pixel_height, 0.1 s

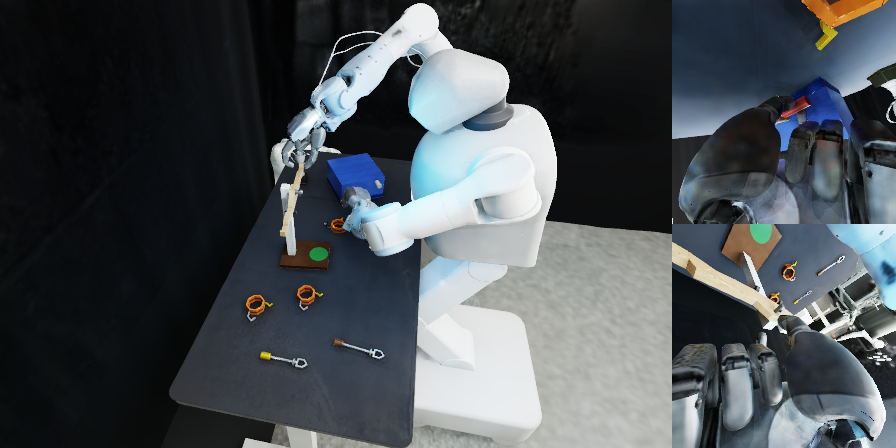R -106 638 957, -7 94 -33, 99 3 -13, 32, tips -54 -73 198, -50 -110 198, -27 -76 98, -7 -80 92, 11 -87 83. L 77 938 1157, -21 77 60, -29 -64 71, 12, tips -43 86 193, -44 107 193, -22 76 100, -3 78 94, 16 85 83. Camera 973, 0 67 74, 100 0 0

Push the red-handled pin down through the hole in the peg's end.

R299165335500500500502t500500500i500500500 L354203034499500500488
